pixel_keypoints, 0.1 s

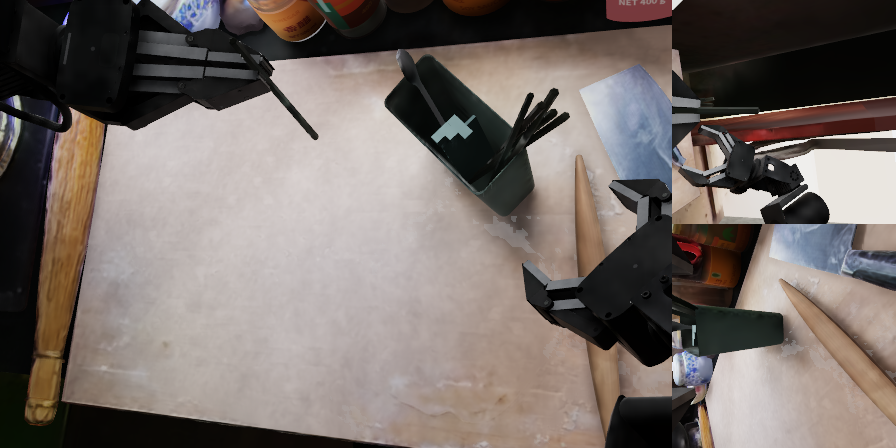R 187 8 548, -21 -36 91, -71 69 11, 82. L -61 -102 479, 97 11 -20, -13 99 -9, 5. Camera 735, -37 -25 -89

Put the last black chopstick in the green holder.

R839623500791443499689584500 L255265496412293491416251491
